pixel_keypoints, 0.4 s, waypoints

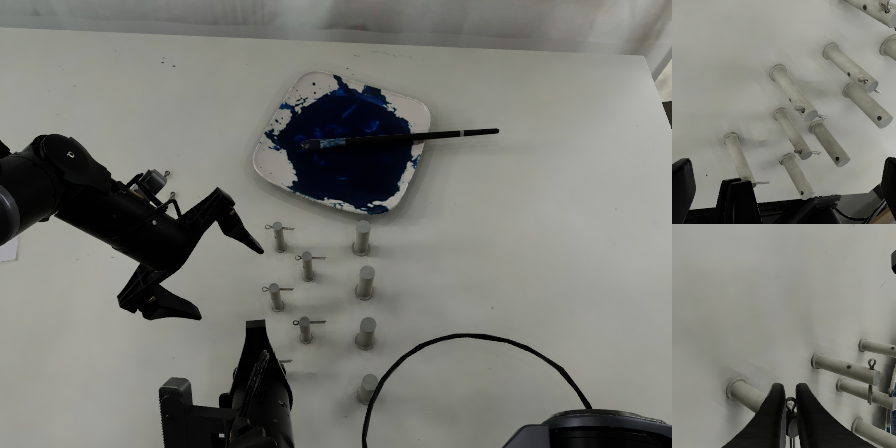R -90 166 648, -15 -21 97, -3 -98 -22, 5. L -133 61 645, 57 47 67, 69 -72 -8, 100. Camera 716, 2 -49 -87

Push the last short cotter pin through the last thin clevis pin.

R425799500425736502423690497 L303493512406535515359603511
